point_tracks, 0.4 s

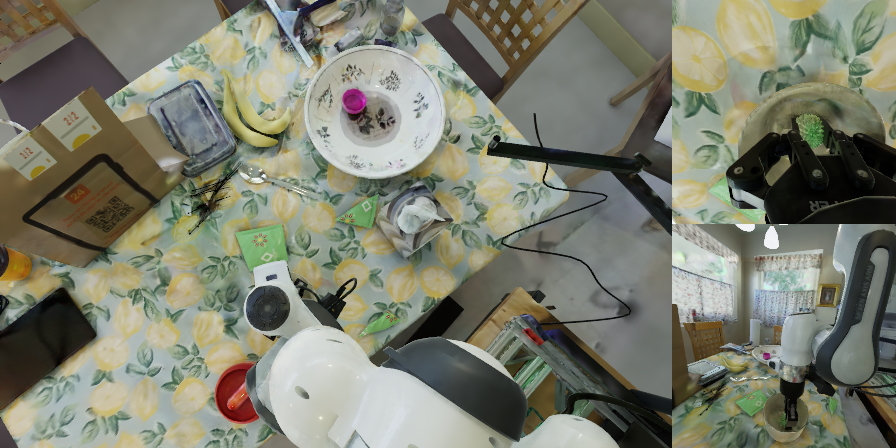R -104 192 1017, 0 19 98, -52 84 -16, 33. Camera 1060, 0 -19 -98
0: (283.5, 309.2, 0.899)
1: (295.9, 299.3, 1.021)
2: (283.4, 319.6, 1.013)

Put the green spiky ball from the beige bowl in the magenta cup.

0: (280.8, 307.5, 0.839)
1: (290.3, 303.7, 0.958)
2: (285.1, 312.1, 0.955)
